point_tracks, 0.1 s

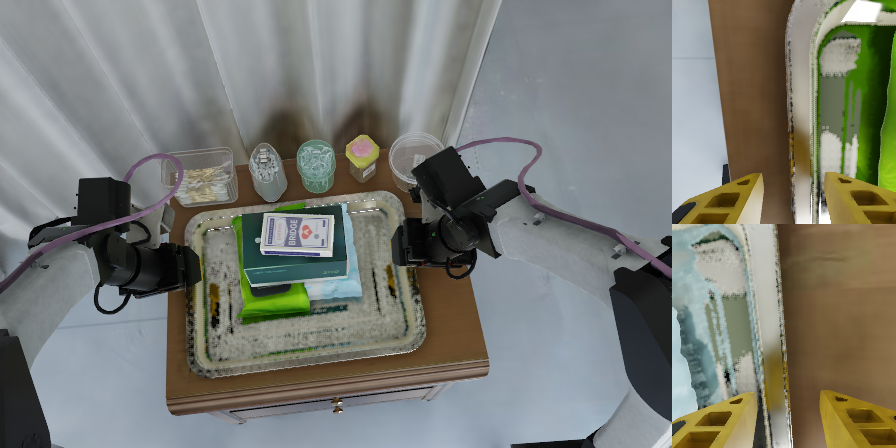R 120 47 871, -31 27 91, 95 5 30, 36. L -235 79 856, 32 19 93, 93 -24 -27, 35. Camera 847, -2 -41 -91
0: (452.4, 235.0, 0.761)
1: (397.4, 254.1, 0.862)
2: (430.1, 255.3, 0.879)
10: (129.4, 266.4, 0.745)
11: (196.9, 272.0, 0.849)
12: (165.9, 279.8, 0.864)

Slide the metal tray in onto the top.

0: (462.0, 215.4, 0.689)
1: (403.9, 235.3, 0.797)
2: (452.2, 233.7, 0.812)
10: (109.7, 252.5, 0.676)
11: (182.3, 258.0, 0.787)
12: (134.5, 267.2, 0.797)
